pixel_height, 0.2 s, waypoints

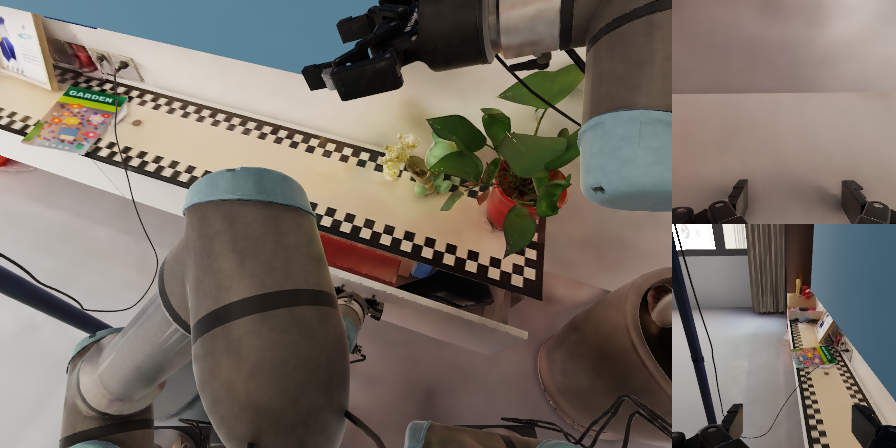R -11 223 348, -84 44 33, 37 1 93, 87. L 62 845 306, 21 80 57, -94 0 34, 76. Camera 1018, 1 85 52, 100 -1 0

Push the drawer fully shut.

R324055795500500500501 L360285171503499499501
